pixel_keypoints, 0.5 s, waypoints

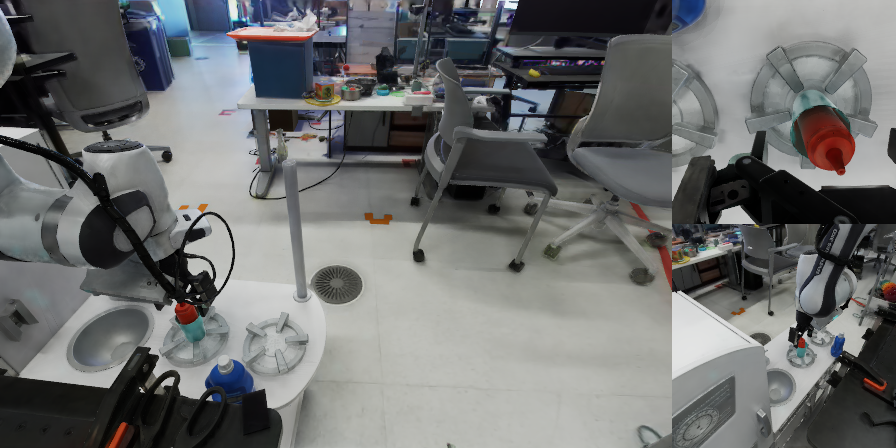R -299 170 642, -1 80 60, -99 -10 12, 88. Camera 622, 1 -80 -60

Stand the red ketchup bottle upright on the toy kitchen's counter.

R331562509364630512334624504
